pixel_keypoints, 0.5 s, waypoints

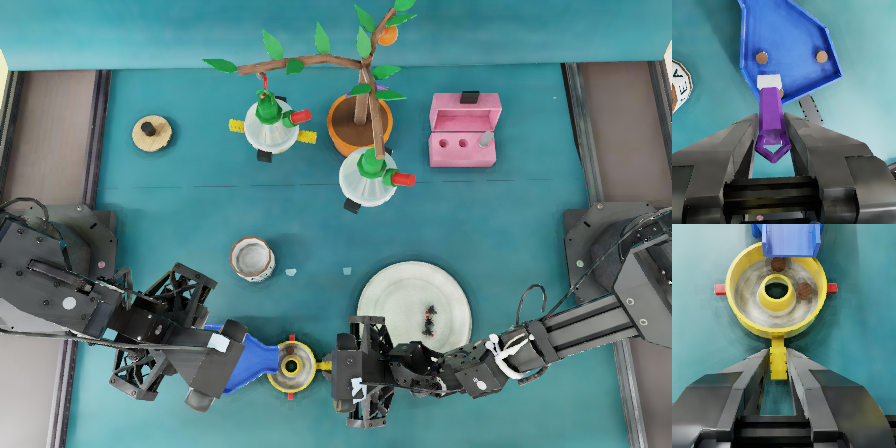R -11 220 742, -72 15 68, 2 -97 23, 12. L -186 148 629, 16 34 93, -42 87 -24, 17. Camera 796, 0 -26 -97

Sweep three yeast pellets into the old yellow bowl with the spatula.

R557717496494720498495700495 L318653534361682532368660525
